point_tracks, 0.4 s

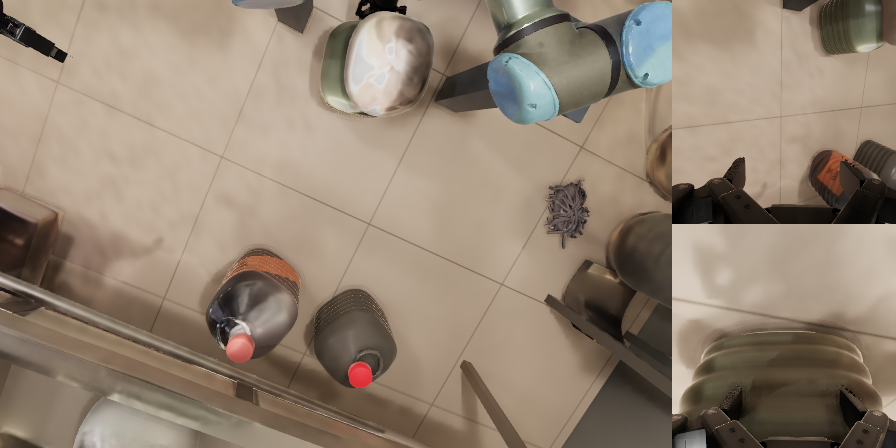R 125 -616 1322, -18 40 90, 97 22 10, 88. L -563 -341 813, 25 12 96, 84 46 -28, 87. Camera 1531, 5 22 -97
0: (386.0, -1.9, 1.214)
1: (358.9, 27.0, 1.316)
2: (391.2, 36.0, 1.327)
10: (-15.4, 13.3, 0.698)
11: (67.8, 60.1, 0.798)
12: (32.5, 41.6, 0.828)

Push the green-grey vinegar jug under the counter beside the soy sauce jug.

0: (385.2, 2.0, 1.214)
1: (358.1, 31.0, 1.316)
2: (390.5, 39.9, 1.326)
